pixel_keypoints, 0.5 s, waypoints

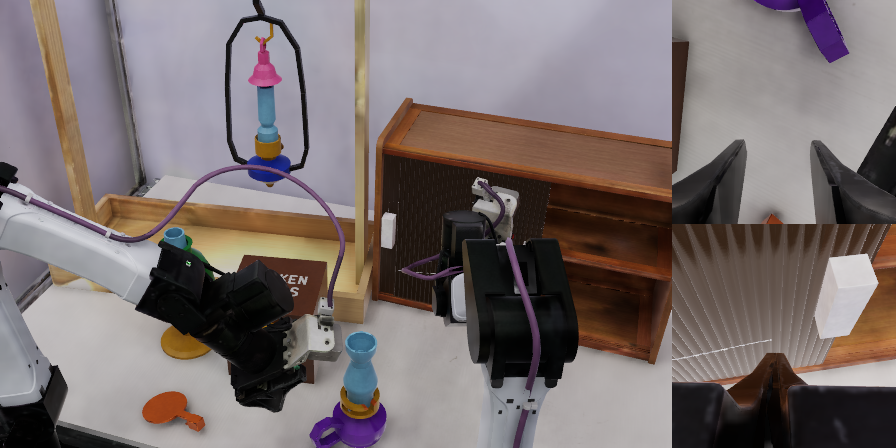R 249 66 1208, 49 -26 83, 87 25 -43, 0. L -80 228 1063, 54 53 65, 7 74 -67, 36. Camera 884, 0 -83 -55

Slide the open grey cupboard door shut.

R642585512663538508675544508 L380673514398781514413727516
